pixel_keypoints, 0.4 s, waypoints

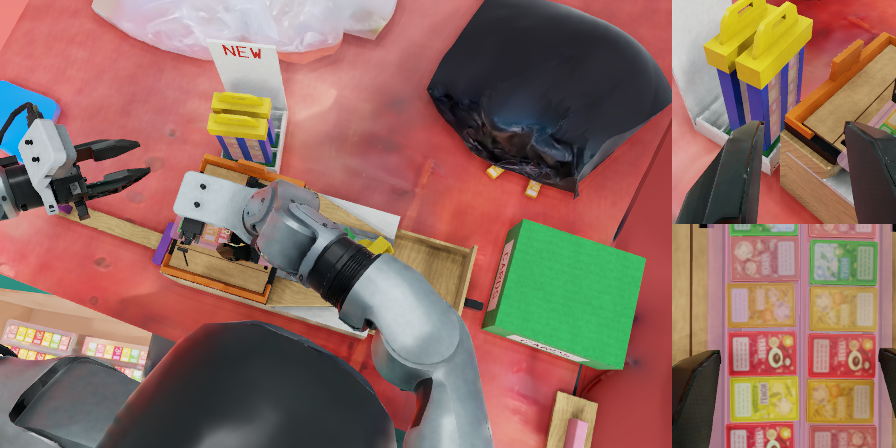R -127 1 692, -47 7 88, 29 -93 23, 58. L -233 -74 646, 85 -30 43, 42 88 -23, 30. Camera 788, 0 -25 -97

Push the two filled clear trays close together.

R438493499392546500412464499 L189446500308429501295380499
